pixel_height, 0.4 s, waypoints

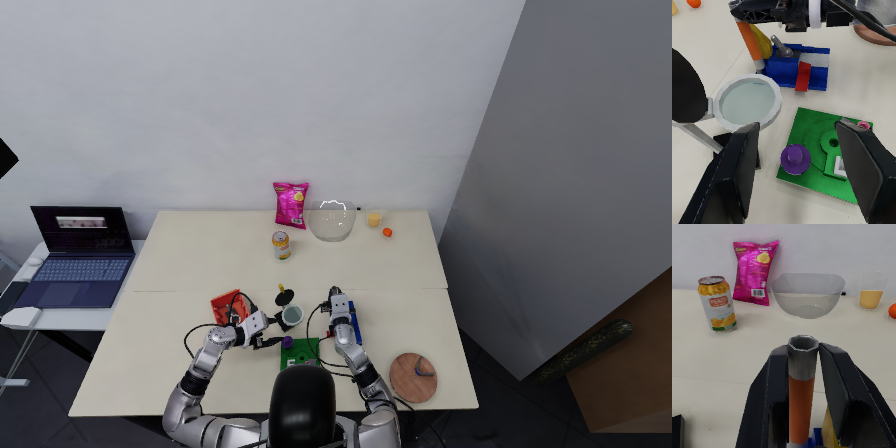R 10 940 531, -17 9 98, 99 1 17, 19. L -152 916 391, 81 48 35, 36 7 -93, 48. Camera 1089, 1 76 65, 100 -2 0

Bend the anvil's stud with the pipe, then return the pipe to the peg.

R335291156508499502481 L278330173500500500501
